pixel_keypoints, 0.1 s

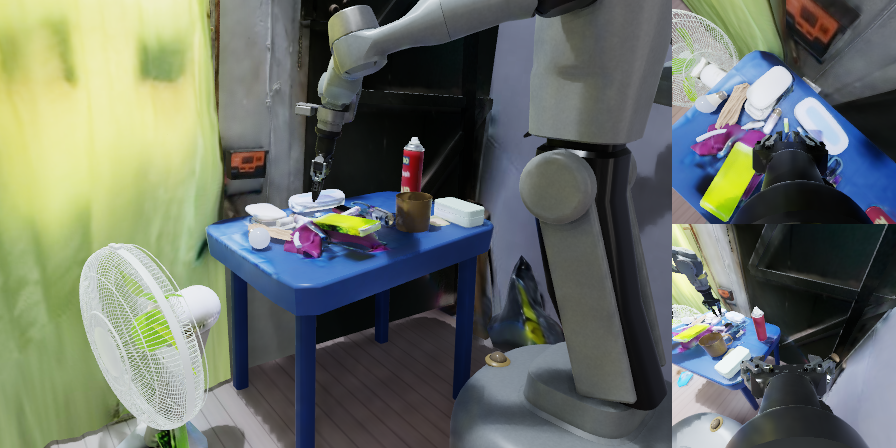R 551 -258 1541, -68 42 60, 52 -29 80, 101. L -55 -72 1444, -20 92 35, 22 -30 93, 23. Camera 448, 1 -95 -31

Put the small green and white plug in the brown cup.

L486398502480459499477464504
